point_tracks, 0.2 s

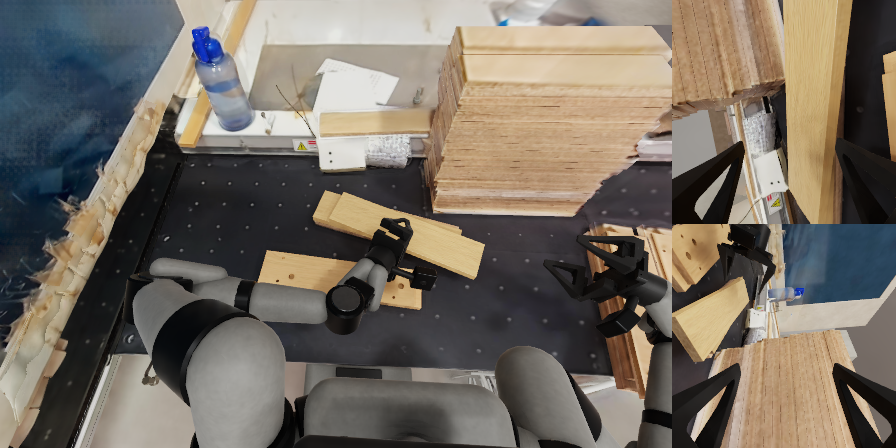R 411 53 543, -85 -45 27, 2 -55 -84, 89. L 140 32 684, 51 -41 75, -18 81 56, 89. Camera 738, -2 -49 -87
0: (641.9, 287.8, 0.511)
1: (547.8, 267.1, 0.589)
2: (588.3, 238.5, 0.497)
10: (376.5, 265.5, 0.593)
11: (391.7, 256.3, 0.714)
12: (406.0, 218.4, 0.654)

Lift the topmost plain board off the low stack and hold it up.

0: (641.8, 287.9, 0.511)
1: (547.7, 267.0, 0.589)
2: (588.1, 238.5, 0.497)
10: (373.5, 269.9, 0.609)
11: (388.7, 260.0, 0.730)
12: (402.3, 222.8, 0.668)
